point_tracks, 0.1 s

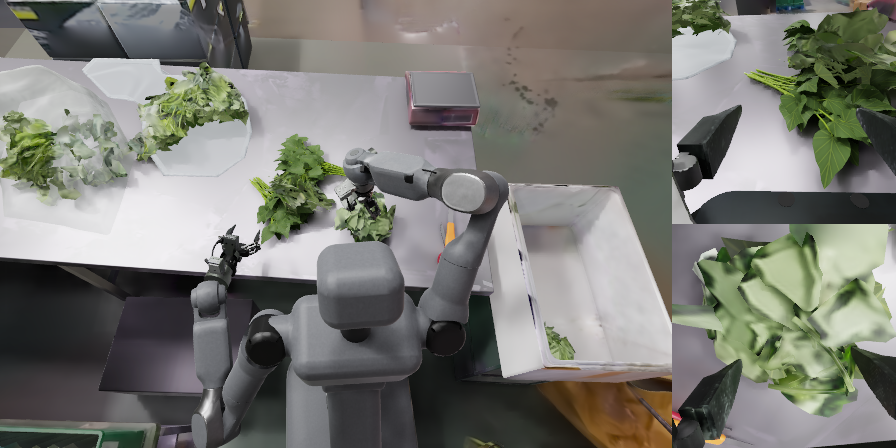R 112 -51 1296, 15 38 91, -54 -74 40, 87. L -310 14 1263, 20 -69 70, 98 19 -9, 88. Camera 1251, -1 -47 -88
0: (364.5, 194.6, 1.186)
1: (375.8, 220.7, 1.275)
2: (358.6, 199.3, 1.317)
10: (233.8, 253.6, 1.180)
11: (262.2, 231.1, 1.258)
12: (232.7, 225.1, 1.268)

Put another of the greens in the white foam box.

0: (364.4, 197.5, 1.202)
1: (375.8, 223.4, 1.290)
2: (358.6, 201.8, 1.333)
